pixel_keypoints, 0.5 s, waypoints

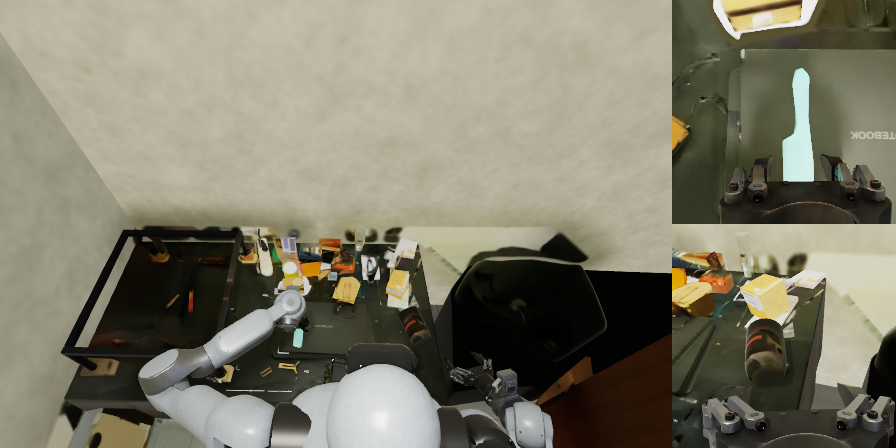R 386 415 1105, -21 -21 95, 97 -17 18, 90. L -139 387 1278, 0 50 87, 100 1 0, 52. Camera 1276, 0 -64 -77

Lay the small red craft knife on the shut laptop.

L450631465462641472444641470
